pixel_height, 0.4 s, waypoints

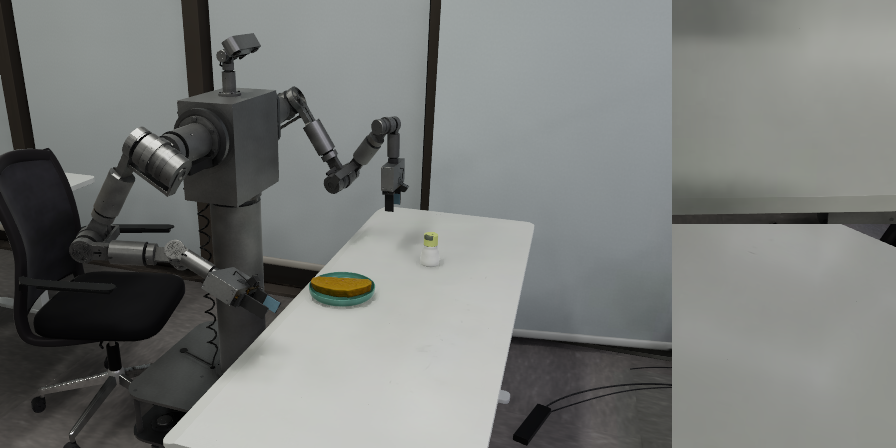R -165 728 1397, 85 39 -35, -23 -32 -92, 82. L 199 709 2141, 2 100 -4, -34 -3 -94, 82. Camera 877, 0 34 94, 100 0 0

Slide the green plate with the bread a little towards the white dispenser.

R312290159537502527500 L393204168
